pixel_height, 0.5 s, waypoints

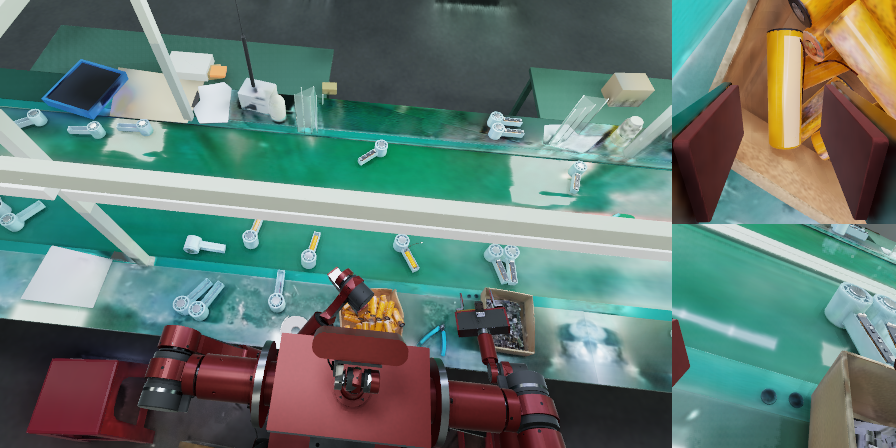R 523 1301 418, 11 36 93, 94 -33 1, 92. L 82 1322 413, 11 99 9, 61 0 -79, 35. Camera 1406, 2 88 47, 100 -2 0

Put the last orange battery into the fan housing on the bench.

R476296105 L348302045500500500494
